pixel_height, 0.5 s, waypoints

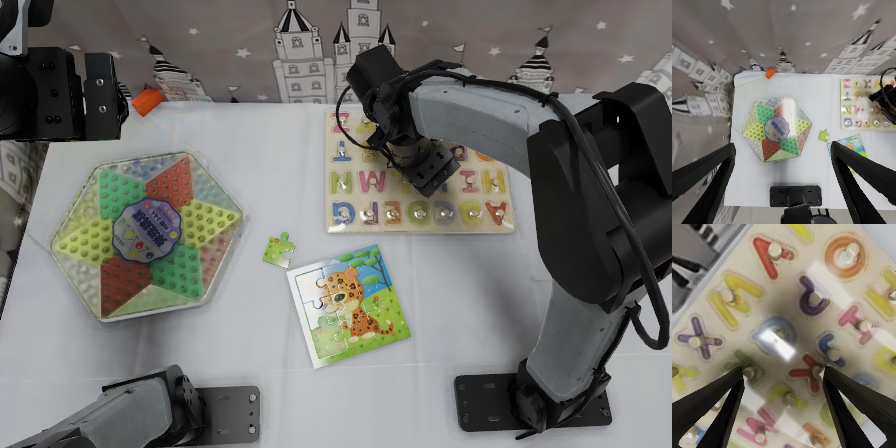R 133 661 351, 24 94 22, 68 0 -74, 80. L -244 370 251, -2 88 47, 100 0 5, 98. Camera 684, 1 94 35, 100 -1 0

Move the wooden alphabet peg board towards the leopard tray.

R415163023501500499518 L063108314500500500500
